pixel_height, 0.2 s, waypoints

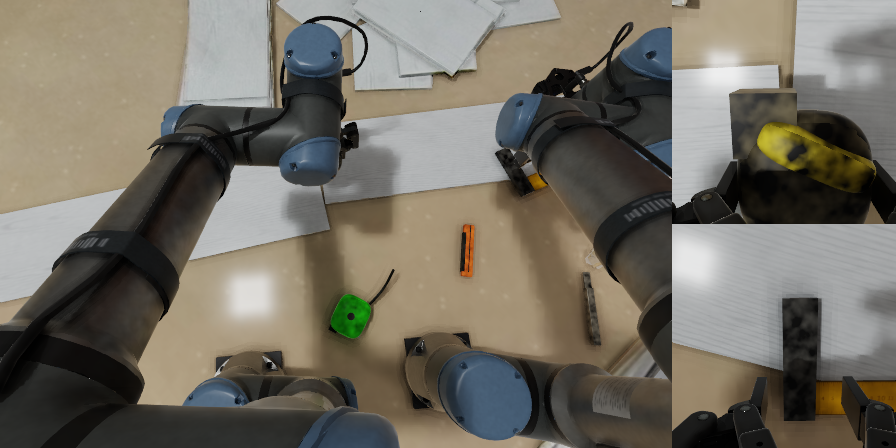R 426 677 318, 0 100 0, 92 0 40, 52. L -29 664 312, 0 100 0, 98 0 19, 82. Camera 761, 0 97 24, 100 0 0

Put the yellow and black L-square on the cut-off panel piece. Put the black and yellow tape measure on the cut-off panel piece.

R530158084500500500499 L344148085500506500460
